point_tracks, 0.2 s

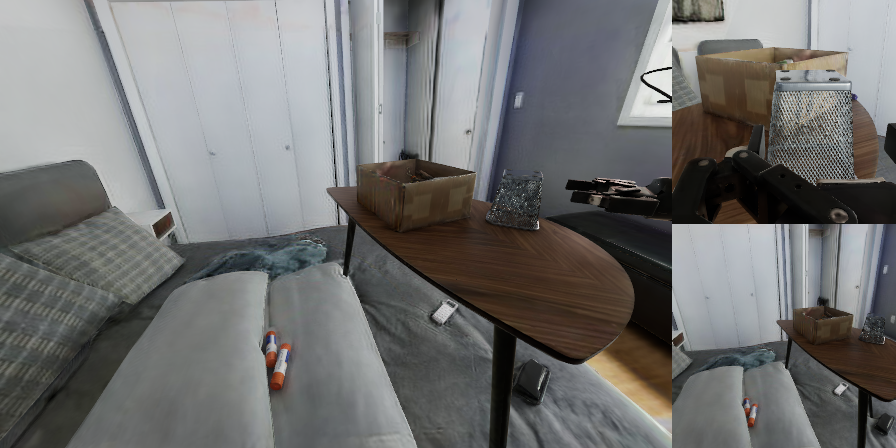R 471 -69 533, -83 -19 52, 55 -36 75, 88. Camera 257, -4 -91 -41
0: (655.0, 198.3, 0.470)
1: (571.7, 197.4, 0.492)
2: (565.6, 183.5, 0.573)

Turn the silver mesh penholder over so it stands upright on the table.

0: (637.0, 196.5, 0.482)
1: (556.4, 196.0, 0.503)
2: (552.3, 182.5, 0.584)
